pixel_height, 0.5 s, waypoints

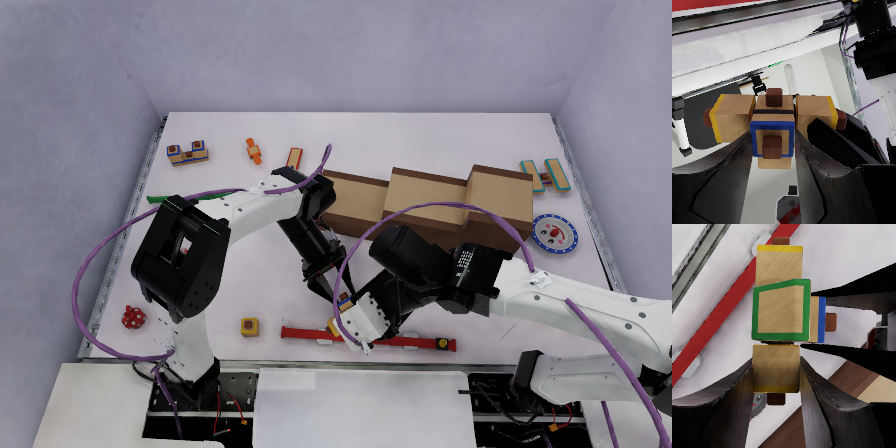R 48 697 241, -59 81 -3, -56 -38 74, 31. L 3 704 255, 54 60 -58, 84 -36 41, 31. Camera 836, -2 86 51, 100 2 0

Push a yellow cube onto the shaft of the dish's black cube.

R371304143500499500469 L347298133500500498469
